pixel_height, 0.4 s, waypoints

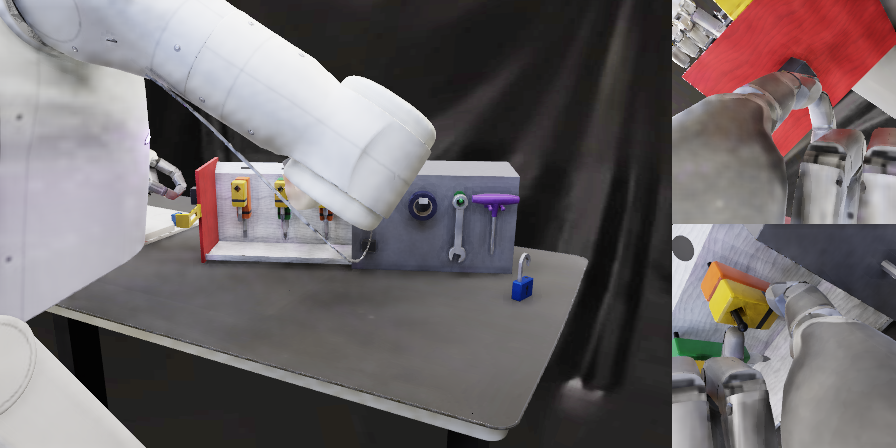R -20 272 1065, 28 27 92, 95 6 -30, 32, tips -45 -79 197, -41 -117 196, -23 -77 97, -3 -80 91, 15 -86 82. L -288 284 1121, 77 61 -18, 17 7 98, 0, tips -35 95 189, -36 99 189, -20 77 100, 0 78 93, 19 82 85. Camera 397, 0 29 96, 100 0 0

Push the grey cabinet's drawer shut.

R324195129500500500503t500499500i500500500m500500500l500500500 L179194113t500500500i500500500
